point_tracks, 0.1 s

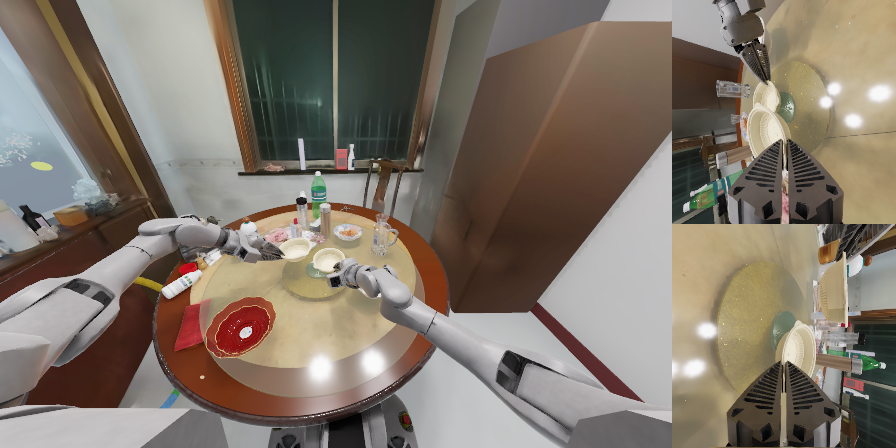R 1 194 836, -33 12 94, -24 -97 4, 4. L -229 130 807, 57 33 75, -51 86 0, 6. Base. Camera 636, 0 -86 -50
0: (347.1, 272.2, 0.724)
1: (337.0, 271.7, 0.835)
2: (335.7, 266.2, 0.836)
10: (255.7, 248.3, 0.716)
11: (279.4, 257.8, 0.807)
12: (282.5, 252.5, 0.807)
base: (0.000, 0.000, 0.000)

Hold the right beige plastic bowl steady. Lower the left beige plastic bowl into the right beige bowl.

0: (347.1, 272.2, 0.724)
1: (336.9, 271.2, 0.836)
2: (335.8, 266.7, 0.836)
10: (255.6, 247.5, 0.715)
11: (279.8, 256.6, 0.806)
12: (282.2, 252.4, 0.806)
